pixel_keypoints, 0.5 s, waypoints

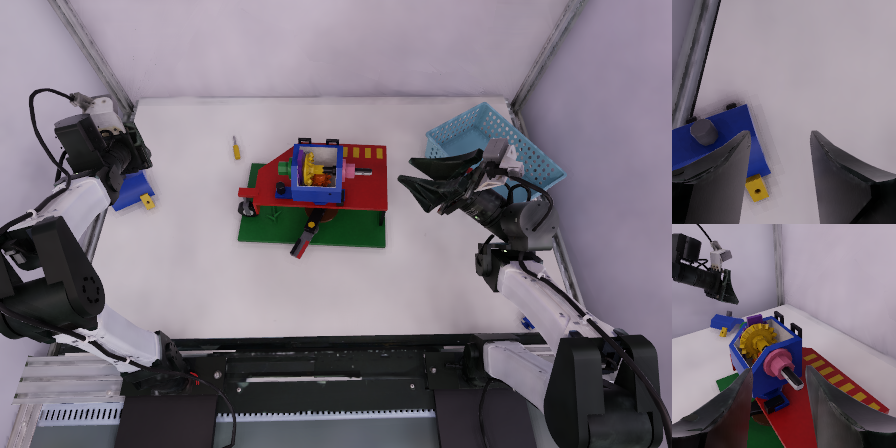R 134 -93 652, -81 -59 -3, 53 -75 41, 39. L -457 -163 860, -15 -55 82, 98 -18 6, 42. Camera 837, 1 -47 -88

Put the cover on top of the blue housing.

R632480500 L281449541300410538270426525
